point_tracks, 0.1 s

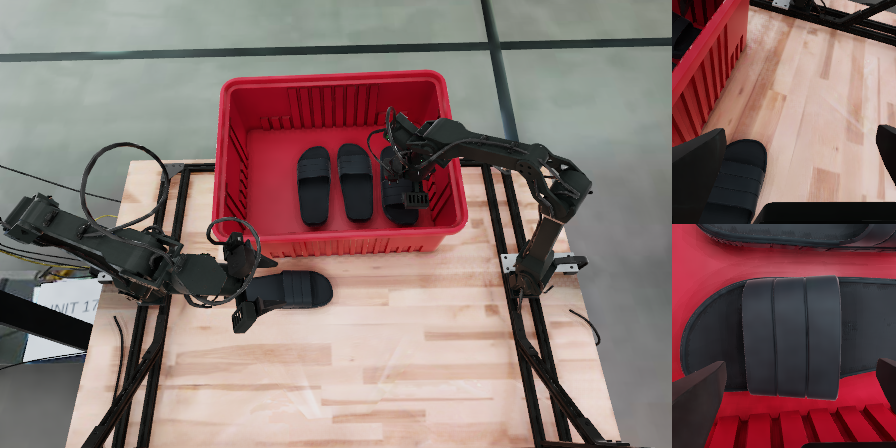R 179 -103 1065, -12 28 95, -2 -96 28, 78. L -113 111 784, 81 13 57, 26 79 -56, 80. Camera 1033, -1 -43 -90
0: (421.2, 163.9, 0.951)
1: (407.6, 201.7, 1.051)
2: (405.1, 165.6, 1.079)
10: (212.9, 279.5, 0.716)
11: (280.6, 307.2, 0.757)
12: (271.2, 260.9, 0.812)

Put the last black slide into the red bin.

0: (421.4, 163.1, 0.947)
1: (407.7, 201.1, 1.048)
2: (405.2, 164.3, 1.075)
10: (212.9, 279.5, 0.716)
11: (280.6, 307.2, 0.756)
12: (271.2, 260.8, 0.812)
